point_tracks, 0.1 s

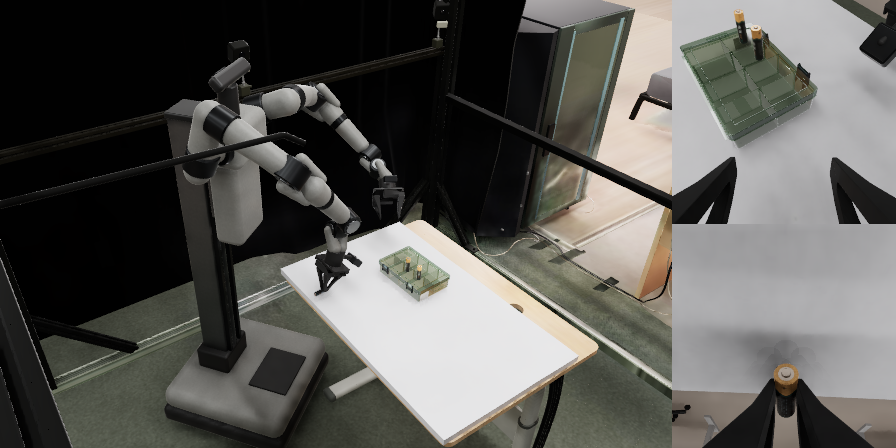R -35 196 1932, -28 88 39, 59 47 -65, 13. L 180 -28 2088, 3 89 -46, -100 2 -4, 59. Camera 1282, 0 -83 -56
0: (335.5, 253.8, 1.886)
1: (321.8, 284.3, 1.943)
2: (327.9, 289.9, 1.922)
10: (387.1, 185.0, 2.142)
11: (377.9, 216.0, 2.086)
12: (401.4, 215.5, 2.089)

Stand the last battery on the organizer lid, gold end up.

0: (340.4, 245.0, 1.860)
1: (332.9, 275.9, 1.926)
2: (336.8, 279.3, 1.913)
10: (387.1, 185.0, 2.142)
11: (377.7, 216.0, 2.086)
12: (401.6, 215.6, 2.089)
